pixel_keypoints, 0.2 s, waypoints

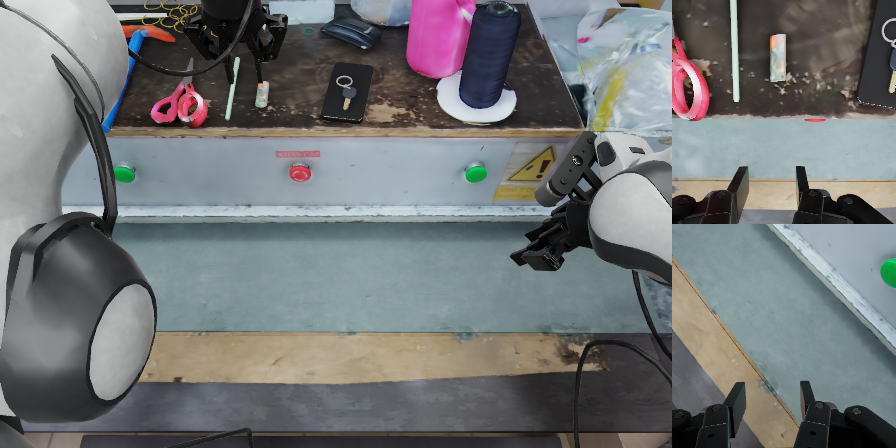R 285 34 770, -35 31 88, 62 -63 47, 44. L -132 -220 757, 1 54 84, 100 -1 0, 39. Camera 933, 0 -59 -80

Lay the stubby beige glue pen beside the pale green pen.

done
